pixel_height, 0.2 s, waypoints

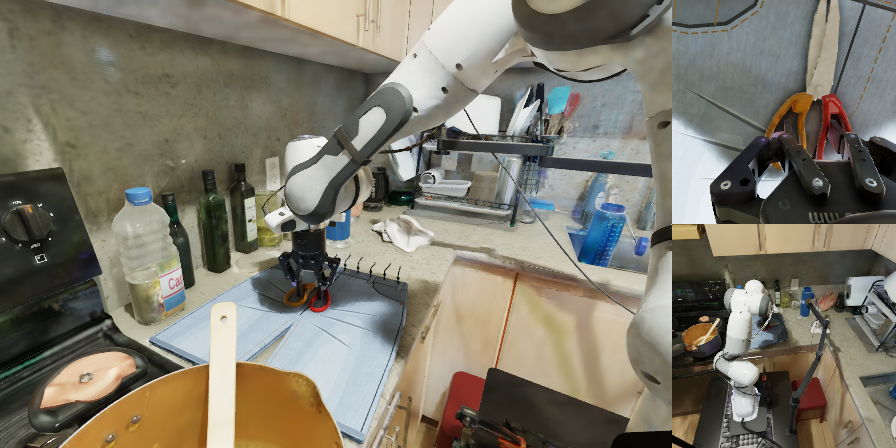R -54 405 646, 0 100 1, 97 0 -25, 46. Camera 432, 0 34 94, 100 -1 0

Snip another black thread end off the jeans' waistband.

R311291026499503500516
